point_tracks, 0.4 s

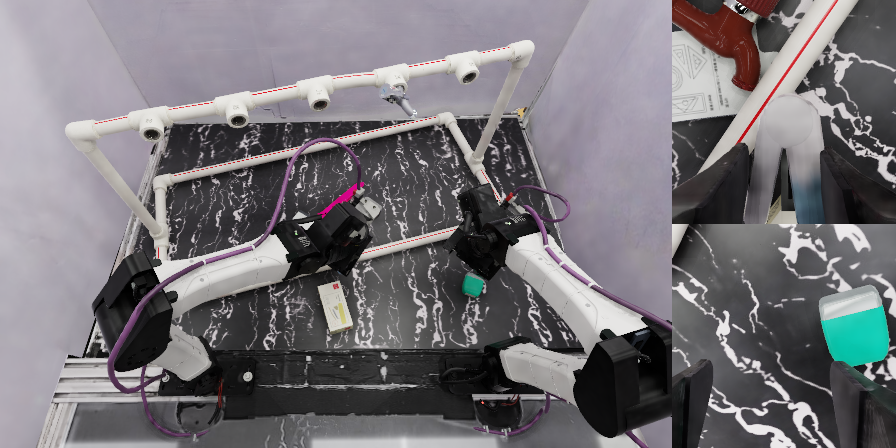R 292 77 836, 22 10 97, 75 62 -24, 64. L 22 66 830, 39 -6 92, 78 55 -29, 37. Camera 852, -1 -51 -86
0: (472.8, 257.2, 0.720)
1: (450.4, 246.3, 0.846)
2: (481.2, 270.1, 0.827)
10: (323.2, 261.7, 0.720)
11: (355.8, 261.1, 0.822)
12: (335.6, 246.4, 0.839)

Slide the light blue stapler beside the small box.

0: (472.8, 257.2, 0.720)
1: (450.2, 246.1, 0.846)
2: (481.4, 270.3, 0.826)
10: (275.1, 311.1, 0.689)
11: (305.2, 291.8, 0.798)
12: (297.3, 287.4, 0.803)
